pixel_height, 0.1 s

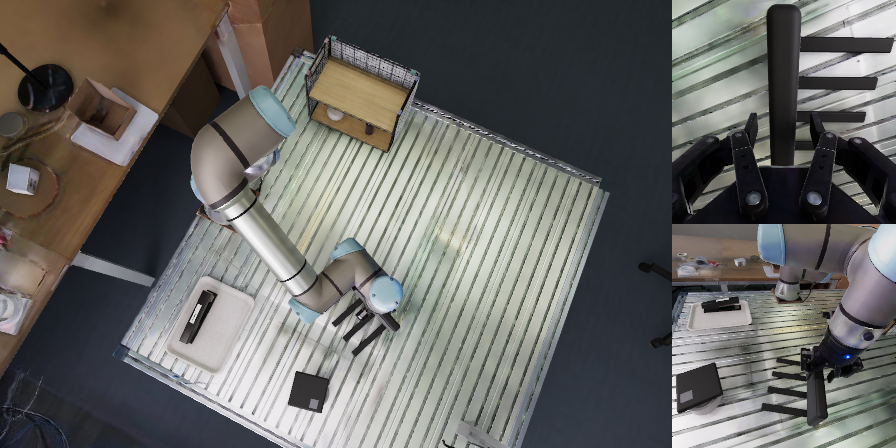R 116 1323 103, 0 100 0, -74 0 -67, 54. Camera 1419, 0 97 25, 100 0 0

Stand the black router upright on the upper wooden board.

R374304091500501500460
